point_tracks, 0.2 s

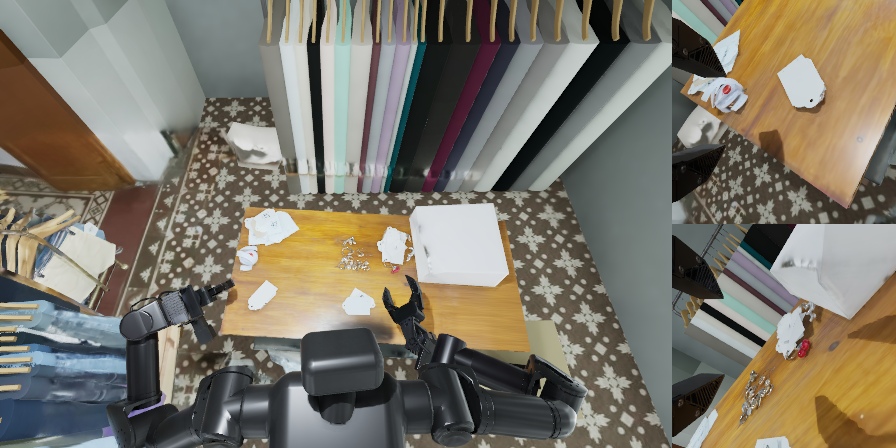R 210 202 1174, -15 -63 76, -78 55 30, 79. L -392 220 1196, 21 -8 97, -88 41 22, 73. Camera 1285, 1 -46 -89
0: (407.8, 311.4, 1.082)
1: (409.1, 275.3, 1.159)
2: (385.1, 289.8, 1.189)
10: (203.8, 296.5, 1.079)
11: (213.3, 291.6, 1.206)
12: (234.8, 281.7, 1.185)

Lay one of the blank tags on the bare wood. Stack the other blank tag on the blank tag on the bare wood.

0: (404.5, 310.8, 1.081)
1: (405.3, 275.8, 1.164)
2: (382.7, 291.7, 1.193)
10: (207.4, 296.2, 1.084)
11: (215.4, 292.1, 1.211)
12: (238.2, 284.1, 1.192)
